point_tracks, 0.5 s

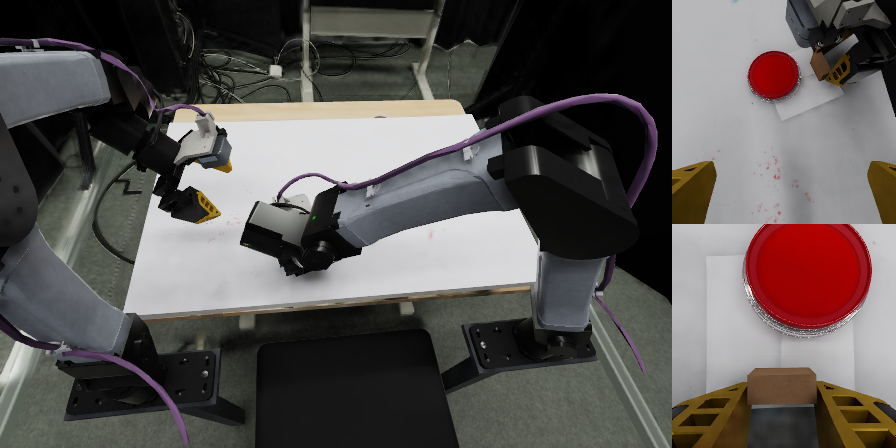R -63 53 638, -19 9 98, 93 -31 21, 34. L -199 -60 574, 63 44 64, -1 83 -56, 92. Camera 583, 5 -56 -83
0: (310.3, 251.0, 0.521)
1: (289.3, 256.2, 0.632)
2: (316.1, 247.1, 0.644)
10: (151.0, 147.7, 0.497)
11: (212.7, 215.4, 0.542)
12: (226.1, 164.9, 0.605)

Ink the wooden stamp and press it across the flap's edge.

0: (306.1, 214.5, 0.512)
1: (284.1, 224.5, 0.622)
2: (306.2, 218.2, 0.633)
10: (150.9, 147.5, 0.497)
11: (212.6, 215.5, 0.542)
12: (226.1, 164.6, 0.605)
